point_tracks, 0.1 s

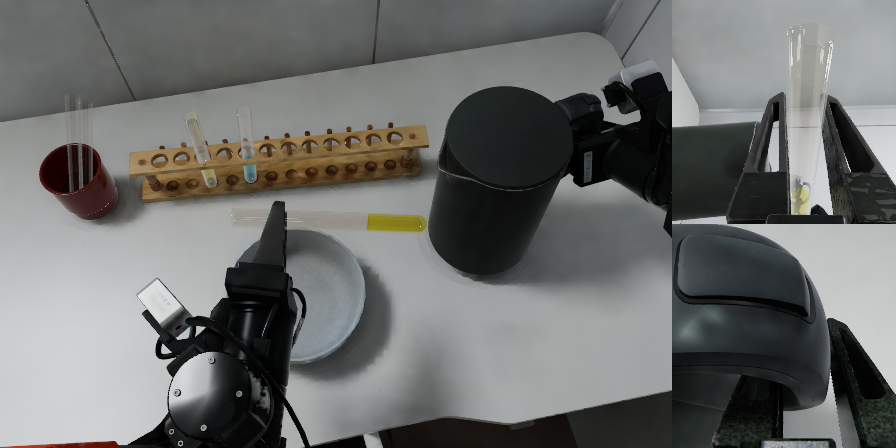R 289 -116 700, -28 -49 83, 94 -33 12, 20. L -52 -6 530, 9 -91 40, 0 -40 -92, 16. Camera 756, 0 -44 -90
0: (649.3, 168.2, 0.600)
1: (562.3, 132.3, 0.697)
2: (591.9, 122.0, 0.702)
10: (259.9, 349.8, 0.482)
11: (276.8, 209.3, 0.513)
12: (280.6, 225.8, 0.547)

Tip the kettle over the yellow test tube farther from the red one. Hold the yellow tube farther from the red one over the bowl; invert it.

0: (647.8, 175.5, 0.615)
1: (567.6, 138.2, 0.712)
2: (581.8, 133.3, 0.715)
10: (260.6, 349.6, 0.484)
11: (275.4, 212.9, 0.522)
12: (283.0, 223.2, 0.542)
